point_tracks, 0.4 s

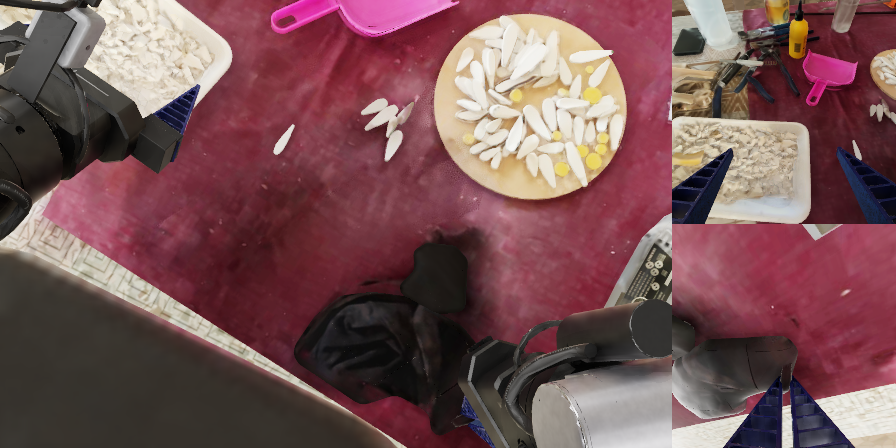R 123 172 840, -18 15 97, 51 86 -3, 9. L -166 -143 809, 47 -55 69, 82 57 -10, 103. Camera 876, 0 -18 -98
0: (524.5, 424.1, 0.724)
1: (465.0, 401.8, 0.841)
2: (482.0, 430.3, 0.840)
10: (49.1, 124.8, 0.726)
11: (201.1, 97.8, 0.803)
12: (86.8, 18.8, 0.815)

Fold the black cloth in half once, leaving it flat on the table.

0: (506.3, 386.3, 0.684)
1: (461.0, 387.9, 0.801)
2: (474.7, 407.7, 0.798)
